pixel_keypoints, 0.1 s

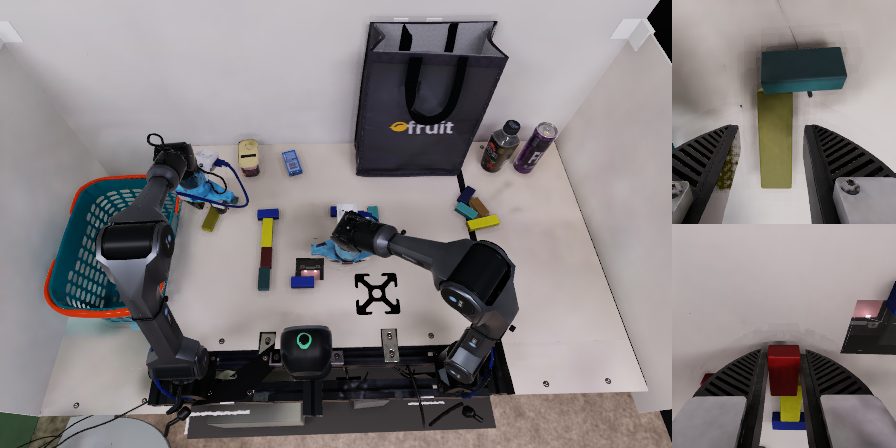R 28 83 988, -1 28 96, -100 2 -2, 26. L -325 -45 1042, 2 37 93, 97 22 -10, 43. Camera 931, 2 -49 -87

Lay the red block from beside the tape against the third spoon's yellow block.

R509533515511549513504550513 L364452521391487517366478519
